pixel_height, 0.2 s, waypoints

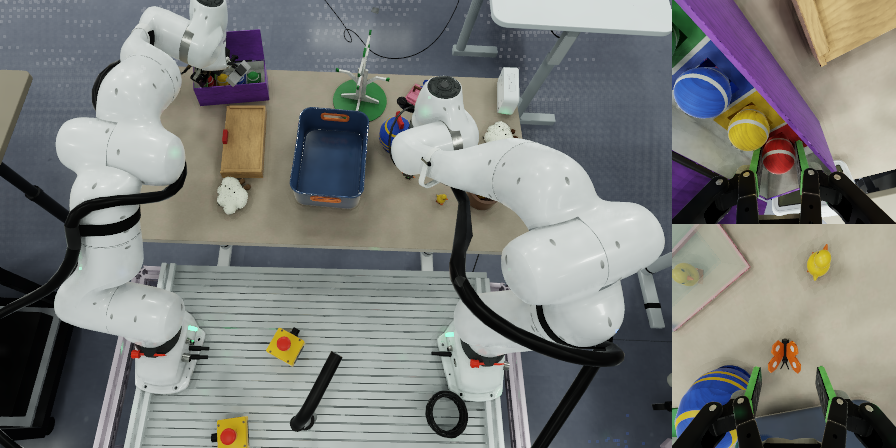R 229 1068 626, 1 100 2, -38 3 -92, 62. L -370 1086 926, -23 97 12, -46 0 -89, 38. Camera 1149, 2 92 39, 100 -2 0

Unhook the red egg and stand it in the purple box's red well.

R411168056497502501499 L208078072500500500506
